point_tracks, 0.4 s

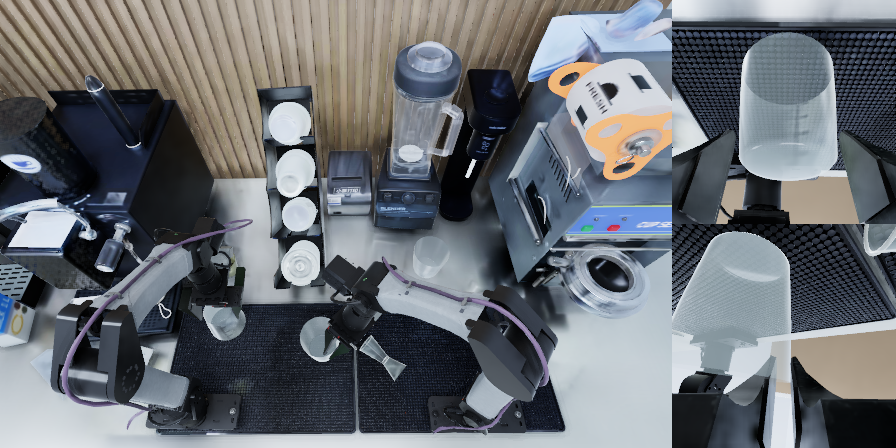R -10 280 801, -32 71 63, 75 59 -28, 12. L -282 213 872, 3 57 82, 100 -3 -1, 87. Camera 920, -3 -55 -83
0: (350.0, 321.7, 0.725)
1: (326.1, 345.8, 0.805)
2: (336.8, 355.7, 0.796)
10: (202.5, 292.2, 0.773)
11: (241.1, 312.1, 0.872)
12: (196.8, 313.3, 0.873)

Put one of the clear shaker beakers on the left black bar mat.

0: (351.0, 320.6, 0.729)
1: (323.2, 341.0, 0.812)
2: (341.3, 357.7, 0.798)
10: (202.5, 292.2, 0.773)
11: (241.1, 312.2, 0.871)
12: (196.7, 313.4, 0.873)
